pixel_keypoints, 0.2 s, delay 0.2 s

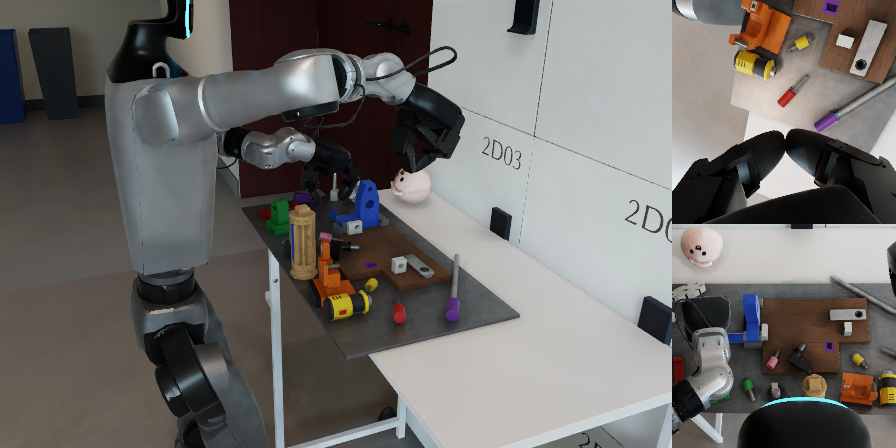R 112 -76 905, -19 95 25, 77 -1 64, 0, tips -13 83 122, -12 91 121, -50 44 58. L -11 -55 1250, -1 90 43, 94 -14 32, 37, tips 11 60 124, 12 105 131, 46 41 54. Camera 514, 1 -92 -40

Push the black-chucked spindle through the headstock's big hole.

R596299500t500501500i500500500 L482364459498457445465457455t500501500i500500500
